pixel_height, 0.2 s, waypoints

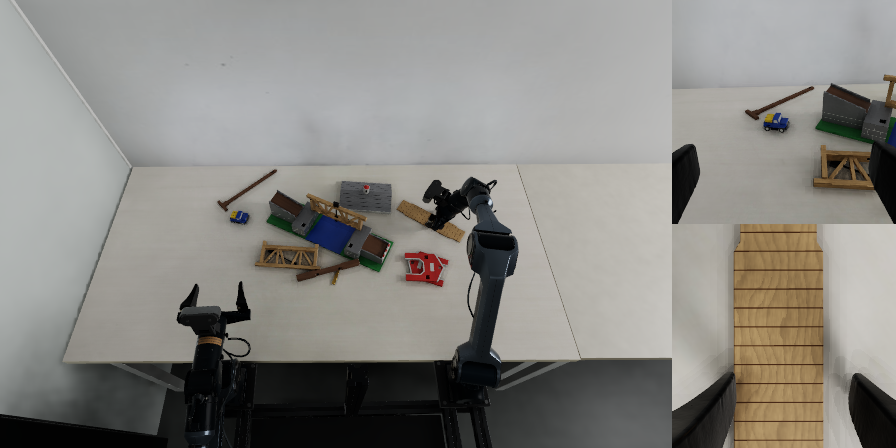R 316 1051 682, -30 93 23, 58 -1 82, 68. L -292 863 351, -7 14 99, 100 6 6, 100. Camera 1070, -1 85 53, 100 1 0

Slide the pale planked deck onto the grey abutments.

R432218015499498500499
